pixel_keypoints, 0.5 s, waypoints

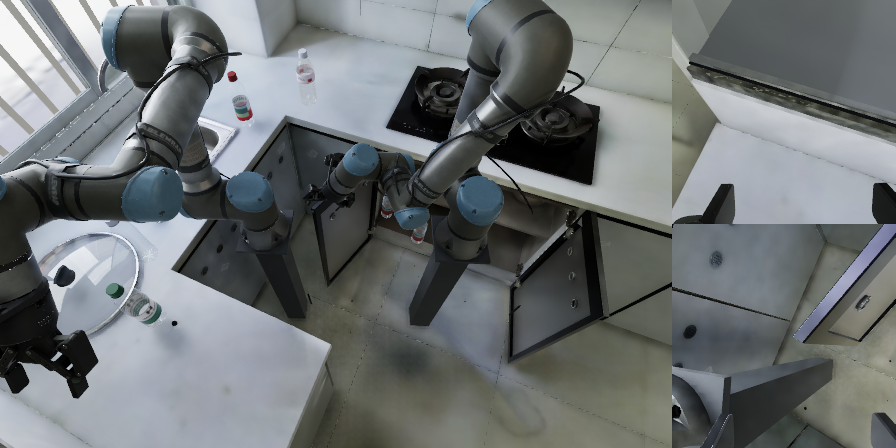R -44 -59 1131, -34 31 89, 94 16 31, 88. L -409 240 515, -1 92 40, -100 -4 7, 87. Camera 1723, -4 -52 -85

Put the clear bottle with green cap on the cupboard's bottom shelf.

R488496447451526410477512453 L190649500
